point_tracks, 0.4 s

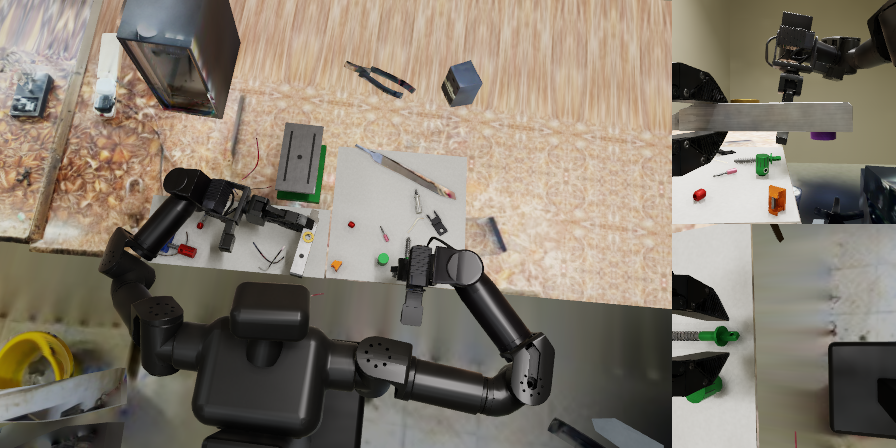R 190 134 1390, 2 14 99, -99 -13 4, 32. L -71 5 1345, 96 29 -1, -8 29 95, 26. Camera 1445, 0 -28 -96
0: (413.1, 272.2, 1.271)
1: (417.3, 275.8, 1.389)
2: (397.7, 273.2, 1.391)
10: (264.1, 212.6, 1.346)
11: (308.4, 228.6, 1.367)
12: (308.9, 223.4, 1.323)

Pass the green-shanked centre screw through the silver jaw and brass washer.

0: (412.6, 273.6, 1.286)
1: (416.3, 276.6, 1.404)
2: (397.6, 274.0, 1.406)
10: (264.1, 212.6, 1.346)
11: (308.5, 227.1, 1.354)
12: (308.8, 224.9, 1.335)
